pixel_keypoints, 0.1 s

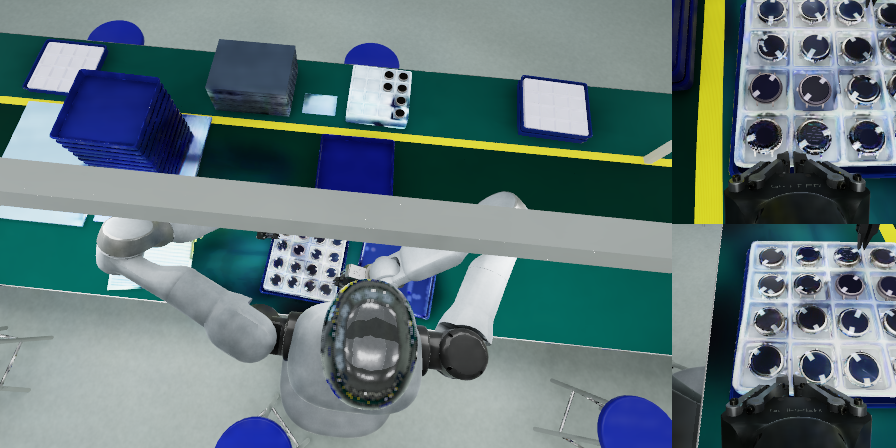R -8 209 1274, -52 20 83, 17 -93 33, 6. L -215 50 1332, 36 39 85, -18 92 -35, 6. Camera 1329, 1 -34 -94

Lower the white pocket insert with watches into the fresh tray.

R516583505497590506499585503 L426503505442524506444518503
